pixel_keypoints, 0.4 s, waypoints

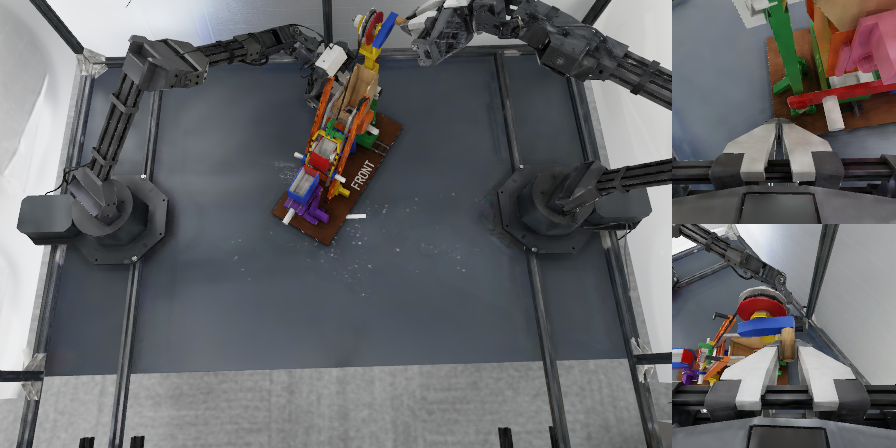R 129 -344 785, -70 -26 66, 53 -81 24, 13. L 35 -302 1089, 69 52 50, -59 81 -4, 1. Camera 968, -1 -30 -95

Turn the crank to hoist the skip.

R636196471568203473575191469 L478267511511324512514316512
